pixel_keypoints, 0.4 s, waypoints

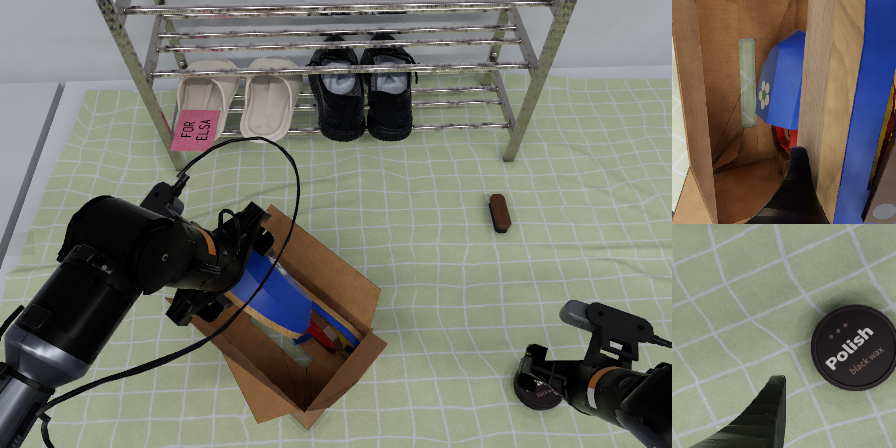R 294 200 663, 1 19 98, 94 33 -8, 93. L -105 55 594, 23 19 95, 61 -80 1, 63. Camera 777, 0 -54 -84

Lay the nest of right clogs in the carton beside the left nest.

R760761533682724530766746525 L359550500422548500400592501
